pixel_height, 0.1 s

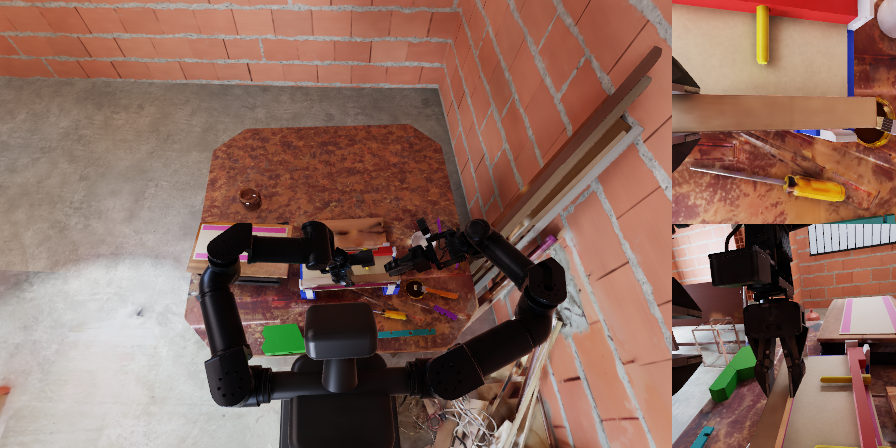R 166 1066 438, -89 41 -21, 42 91 -3, 28. L 40 1205 461, 34 94 3, 7 1 -100, 28. Camera 1328, -1 87 50, 100 1 0

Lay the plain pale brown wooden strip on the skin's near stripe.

R391270262500500500501 L350281109500500500472
